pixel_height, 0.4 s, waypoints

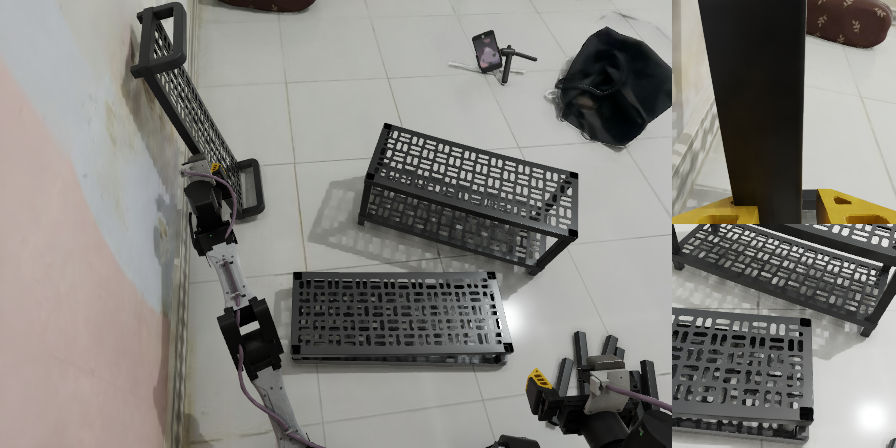R 419 699 152, 0 47 88, 99 -13 7, 94. L -279 845 675, -18 12 98, 96 -20 20, 18. Camera 1100, 4 85 52, 100 -5 0

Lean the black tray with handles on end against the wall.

R570375405502499499500 L210164270505504498482
